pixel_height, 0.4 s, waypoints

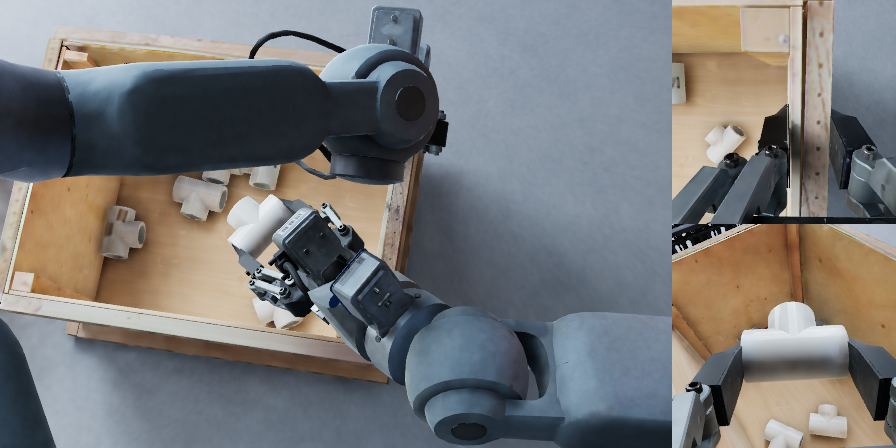R -73 997 223, -58 61 54, 68 0 74, 60. L 75 1058 332, 15 96 22, 98 -12 -15, 20. Camera 1330, 0 98 22, 100 0 0

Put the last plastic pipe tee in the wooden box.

R250222283497500492459 L418143256501500505480
